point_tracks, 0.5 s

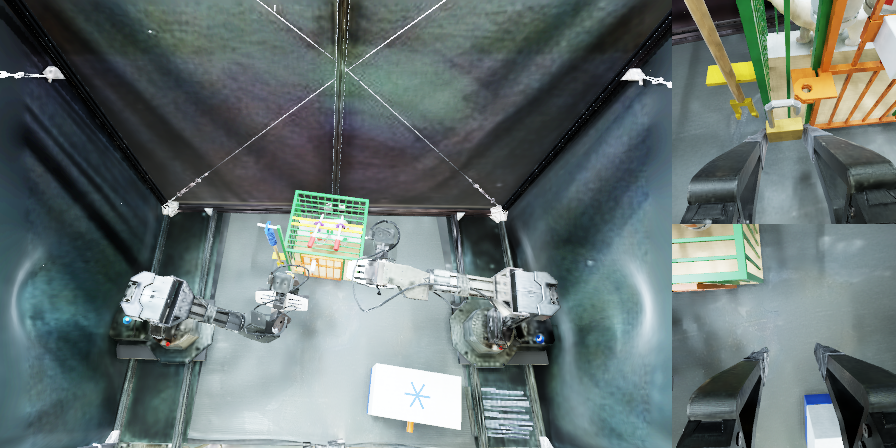R 104 143 1015, 4 16 99, 99 14 -6, 34. L -144 167 1172, 13 -56 82, 99 16 -5, 28. Camera 1234, 2 -44 -90
0: (377.8, 276.6, 0.897)
1: (364.8, 275.9, 1.017)
2: (384.9, 279.0, 1.013)
10: (279.2, 307.1, 1.074)
11: (296.8, 279.6, 1.171)
12: (281.6, 277.0, 1.173)

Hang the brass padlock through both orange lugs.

0: (377.8, 276.6, 0.897)
1: (364.9, 275.9, 1.017)
2: (384.9, 279.0, 1.013)
10: (280.1, 306.1, 1.076)
11: (293.5, 278.0, 1.173)
12: (287.2, 276.8, 1.174)
